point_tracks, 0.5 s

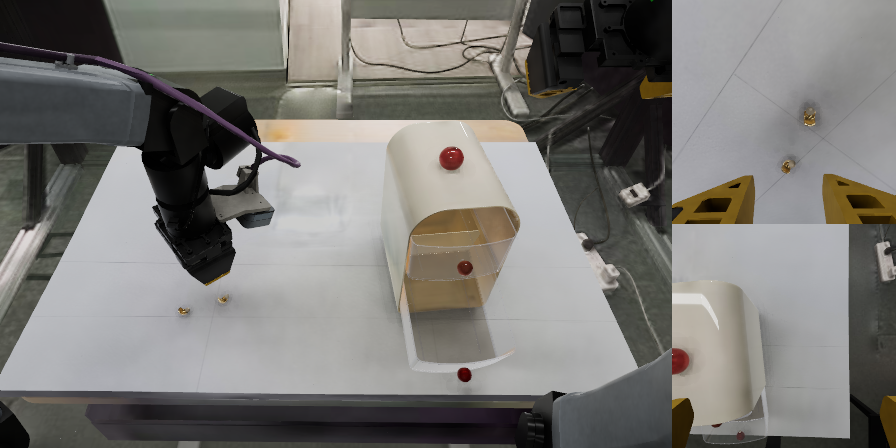R 247 -132 447, -2 23 97, 100 -1 2, 93. L -172 51 617, -3 65 76, 62 61 -50, 31. Camera 566, 0 -68 -74
0: (693.6, -3.3, 0.330)
1: (538.5, 84.9, 0.446)
2: (656.4, 84.9, 0.449)
10: (184.7, 199.5, 0.526)
11: (213.9, 275.6, 0.604)
12: (195.3, 250.4, 0.630)

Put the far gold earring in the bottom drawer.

10: (195.4, 207.7, 0.532)
11: (222.0, 285.5, 0.606)
12: (205.5, 260.4, 0.634)
